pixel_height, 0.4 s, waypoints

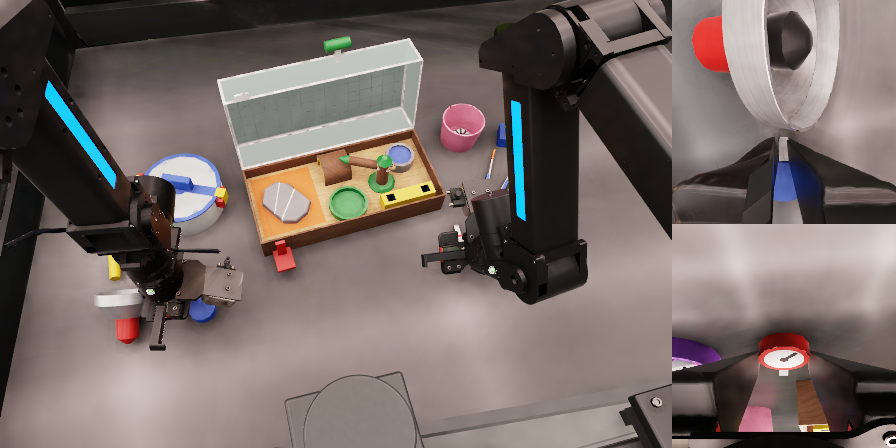R 198 699 344, -10 83 55, -99 -2 -15, 38. L -228 693 241, -1 100 -3, 0 3 100, 7. Camera 713, 0 88 48, 100 0 0

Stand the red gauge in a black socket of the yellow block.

R466240034501500500462 L175298049501500500493
